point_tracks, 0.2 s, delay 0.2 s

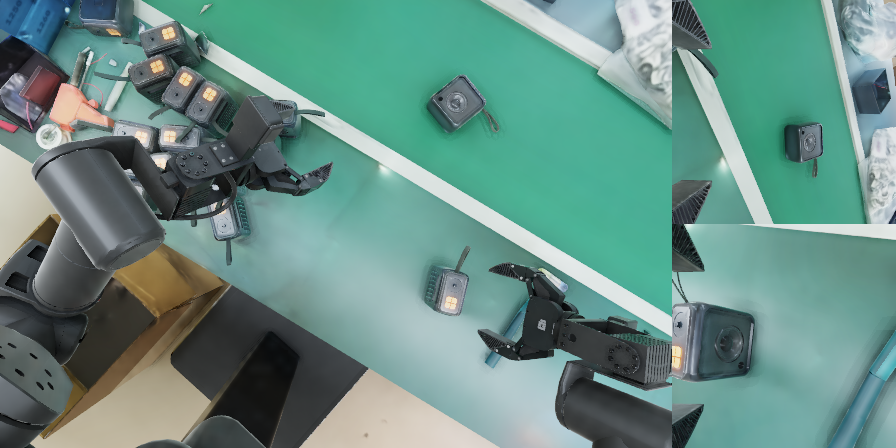R 270 144 645, -44 -11 89, -16 99 4, 108. L -32 -148 584, 64 -41 65, 57 82 -4, 108. Camera 749, -1 -2 -100
0: (541.6, 324.5, 0.538)
1: (485.7, 267.4, 0.642)
2: (473.4, 333.8, 0.648)
10: (262.5, 156.5, 0.505)
11: (338.6, 167.5, 0.581)
12: (296.1, 106.3, 0.586)

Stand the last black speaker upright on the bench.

0: (551.2, 333.1, 0.520)
1: (495.2, 272.0, 0.625)
2: (486.8, 339.3, 0.638)
10: (298.4, 147.8, 0.520)
11: (367.6, 159.7, 0.597)
12: (325.6, 100.5, 0.602)
